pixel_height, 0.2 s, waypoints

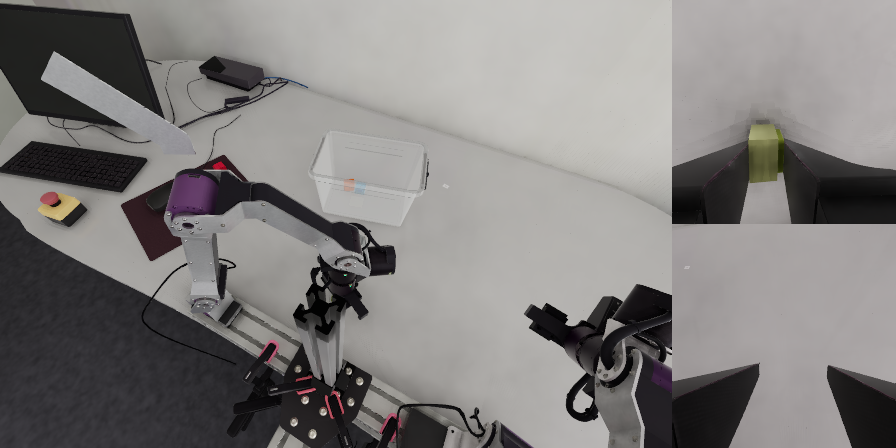R 389 527 143, 37 82 43, 77 -1 -64, 59. L 6 692 270, -3 100 0, 56 1 -83, 20. Camera 716, 0 82 58, 100 0 0

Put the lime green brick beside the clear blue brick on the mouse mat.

R568334190500500500501 L334285059501500495480
